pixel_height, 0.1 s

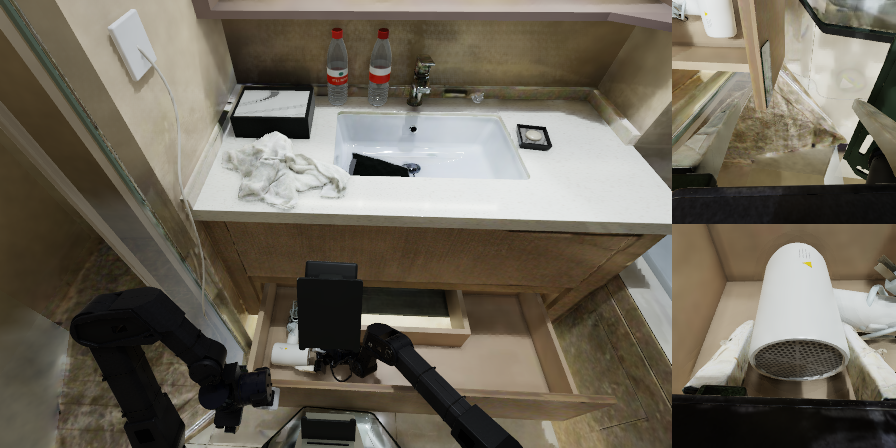R -135 1136 363, -96 25 9, 9 -1 100, 71. L -233 854 172, 0 99 13, -5 13 -99, 101. Camera 1205, -1 77 64, 100 1 0

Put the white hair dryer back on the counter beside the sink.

R300355077500500500459 L241400351500500500500
